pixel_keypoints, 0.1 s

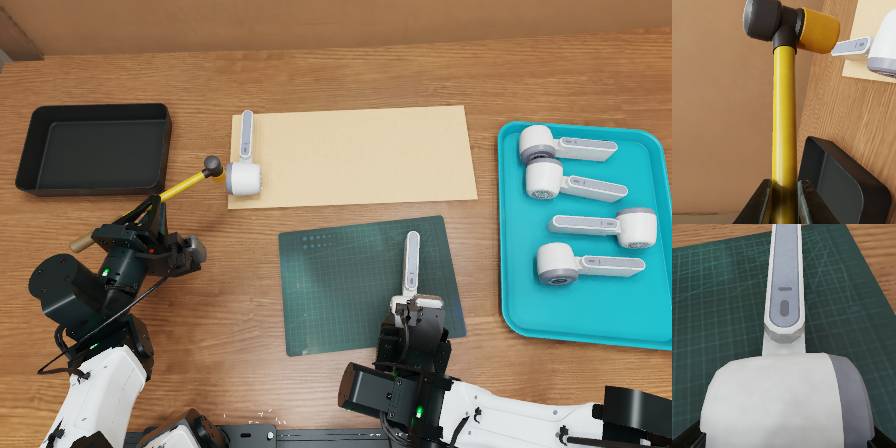R 117 150 755, 8 -51 86, 99 11 -2, 51. L -264 -26 691, 19 -82 54, 18 57 80, 13. Camera 801, -2 -35 -94

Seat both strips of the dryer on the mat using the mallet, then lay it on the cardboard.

R577725475549629472587635479 L265573473301466466293455479
